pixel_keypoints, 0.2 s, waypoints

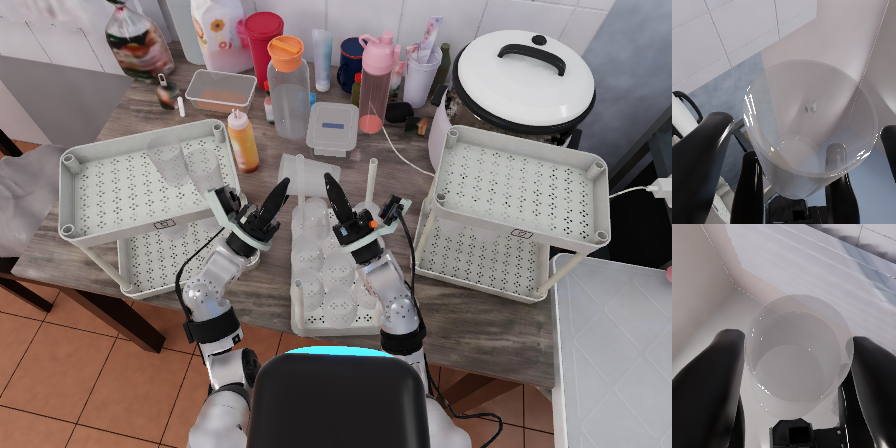R -10 -63 649, -48 -87 -9, -2 -9 100, 50. L -72 -64 648, 60 -78 -17, -1 20 -98, 74. Camera 907, 2 -51 -86

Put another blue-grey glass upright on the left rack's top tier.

R531541500494437512493437489 L411525501452437506459428499
